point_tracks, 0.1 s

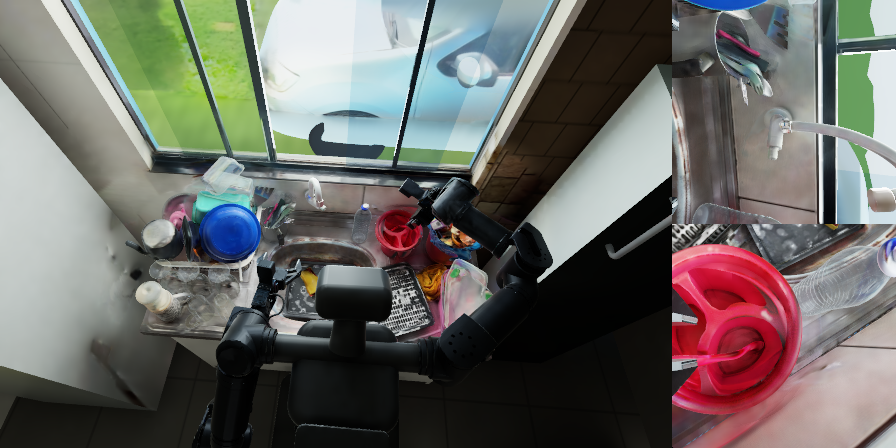R 274 -5 1309, -28 32 90, 57 -70 43, 27. L -175 106 1226, 22 -68 70, 97 20 -12, 107. Camera 1385, 1 -53 -85
0: (429.0, 210.9, 1.201)
1: (408.8, 227.2, 1.299)
2: (415.0, 218.1, 1.319)
10: (271.9, 283.4, 1.142)
11: (302.2, 259.2, 1.219)
12: (266.4, 251.5, 1.234)

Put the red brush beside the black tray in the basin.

0: (430.3, 211.8, 1.212)
1: (410.3, 228.0, 1.311)
2: (416.4, 219.1, 1.331)
